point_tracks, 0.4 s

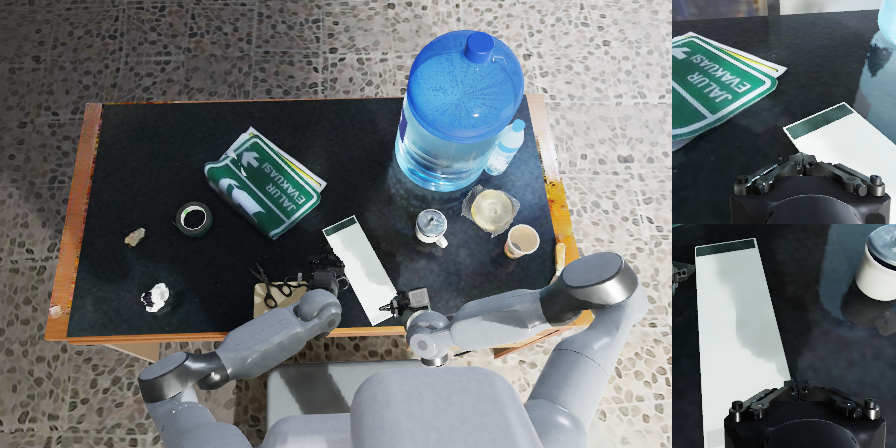R 166 181 1401, -12 -16 98, 97 -23 8, 0. L -19 59 1450, 5 -52 86, 100 5 -3, 0. Camera 1381, 0 -36 -93
0: (410.2, 307.0, 1.284)
1: (395.1, 293.5, 1.400)
2: (402.3, 291.7, 1.402)
10: (326.3, 271.8, 1.347)
11: (332.8, 245.9, 1.450)
12: (325.5, 245.6, 1.450)

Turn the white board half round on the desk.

0: (394.7, 318.8, 1.274)
1: (381.2, 304.9, 1.391)
2: (388.6, 303.4, 1.393)
10: (333.4, 263.0, 1.354)
11: (338.7, 239.1, 1.459)
12: (331.4, 238.8, 1.459)
